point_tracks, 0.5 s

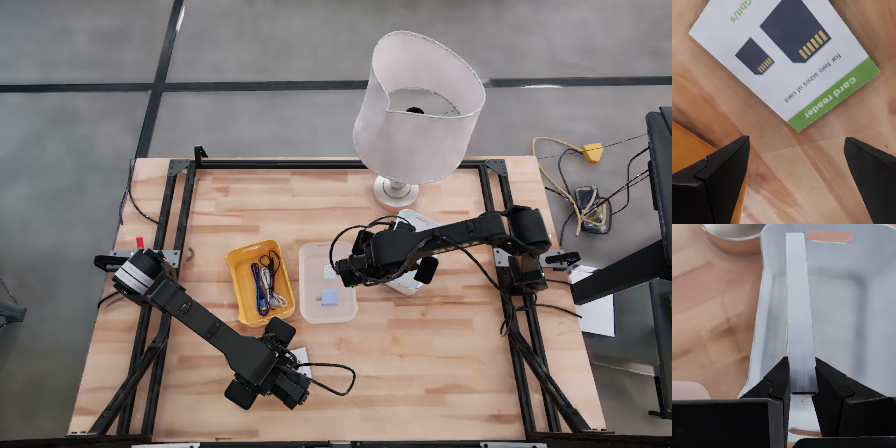R 143 69 979, 18 -6 98, 92 37 -15, 10. L -165 309 926, -10 30 95, -51 80 -31, 58. Camera 1036, 0 -43 -90
0: (393.3, 260.0, 0.861)
1: (389.6, 250.4, 0.981)
2: (401.3, 255.1, 0.977)
10: (259.1, 361.4, 0.813)
11: (253.3, 376.2, 0.914)
12: (272.7, 344.9, 0.939)

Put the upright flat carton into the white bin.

0: (390.2, 266.6, 0.895)
1: (384.3, 255.0, 1.016)
2: (402.1, 262.1, 1.008)
10: (259.1, 361.4, 0.813)
11: (253.2, 376.4, 0.914)
12: (272.8, 344.8, 0.939)
